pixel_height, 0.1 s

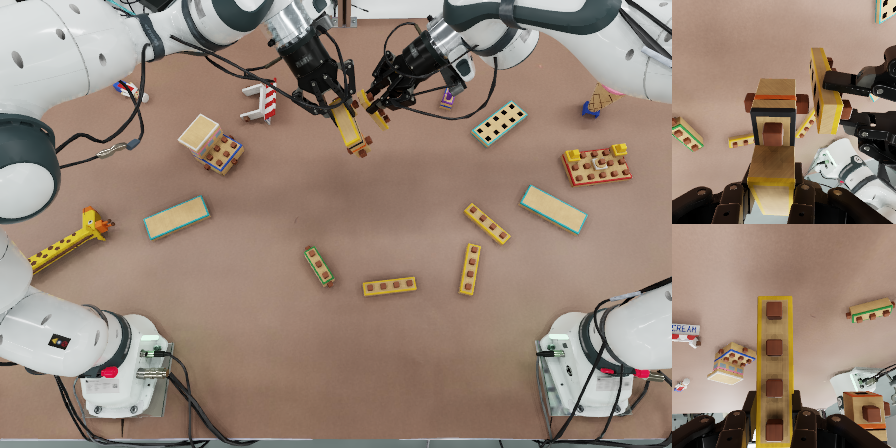R 63 757 561, -71 66 -24, 27 -7 -96, 32. L 5 723 504, 50 75 -43, 86 -43 27, 32. Camera 1038, -1 94 35, 100 1 0

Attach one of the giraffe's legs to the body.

R369101281500500501468 L343116314500500500468
